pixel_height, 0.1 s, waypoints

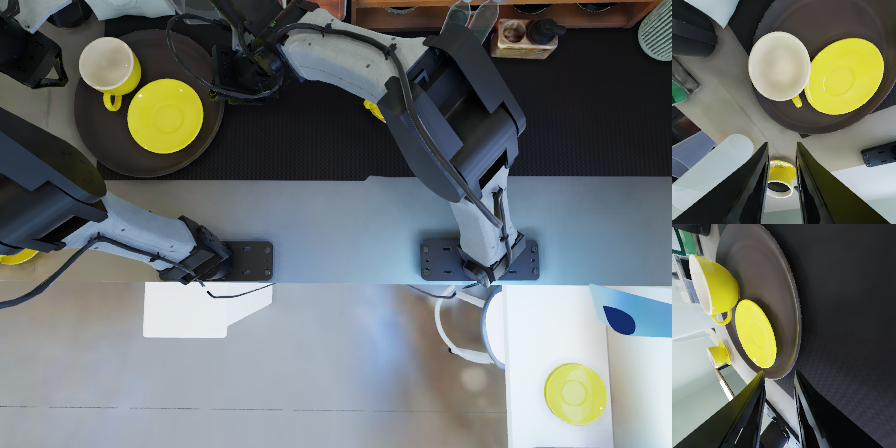R -211 637 281, -68 73 -9, 72 69 9, 31. L -436 542 276, -11 99 4, 86 11 -50, 29. Camera 997, -3 99 10, 100 3 0

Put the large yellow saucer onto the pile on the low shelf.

R212096358499498506499 L049072457501499500501
